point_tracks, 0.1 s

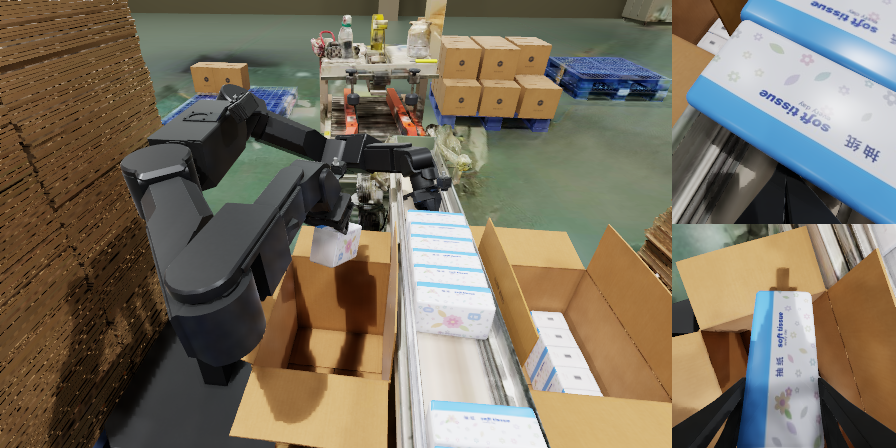R -6 6 824, 24 53 81, 90 19 -39, 55. L 250 -1 977, 25 97 -4, -92 22 -32, 0. Camera 933, 0 -83 -56
0: (317.8, 193.7, 0.727)
1: (317.9, 223.5, 0.839)
2: (349.0, 230.3, 0.809)
10: (421.4, 178.6, 0.983)
11: (430.1, 224.4, 0.974)
12: (436.6, 222.7, 0.980)

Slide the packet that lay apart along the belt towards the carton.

0: (317.4, 194.5, 0.728)
1: (325.2, 226.2, 0.832)
2: (339.8, 229.4, 0.818)
10: (421.4, 178.8, 0.980)
11: (430.1, 224.6, 0.971)
12: (436.7, 222.9, 0.978)
